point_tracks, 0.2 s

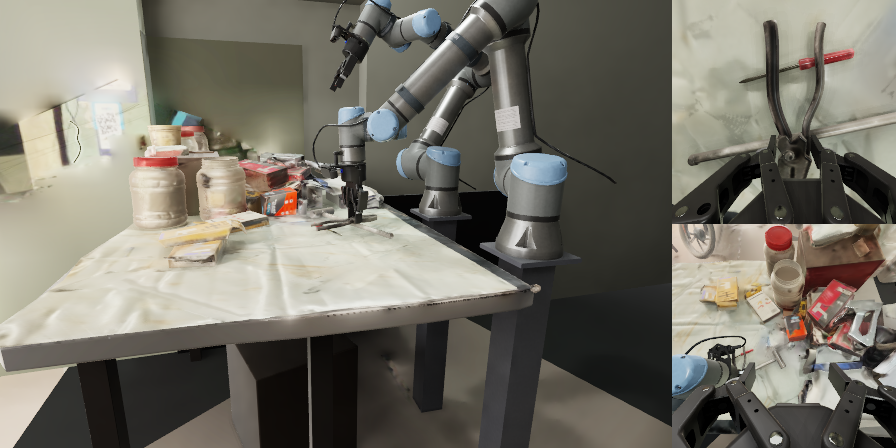R -5 -448 1241, -49 87 10, -20 -22 95, 88. L 58 -18 1139, 5 96 26, -39 -22 89, 45. Camera 289, 0 -97 -24
0: (352.1, 56.2, 1.229)
1: (337.7, 87.1, 1.190)
2: (331.4, 91.0, 1.292)
10: (353.8, 178.8, 1.108)
11: (350.5, 215.9, 1.168)
12: (359.9, 220.3, 1.110)

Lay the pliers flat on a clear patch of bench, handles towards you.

10: (353.9, 173.8, 1.104)
11: (353.4, 212.4, 1.146)
12: (357.0, 214.0, 1.124)
